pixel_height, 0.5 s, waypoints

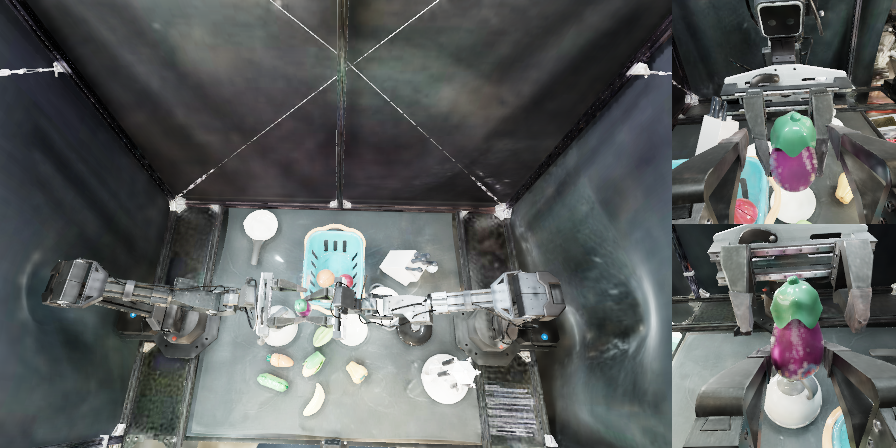R -80 976 215, -98 19 3, 2 -1 100, 36. L -83 946 219, 100 3 -2, -2 1 -100, 63. Camera 1241, 0 91 42, 100 0 0

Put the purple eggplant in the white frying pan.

R305309265500500500464 L303304296500500500458
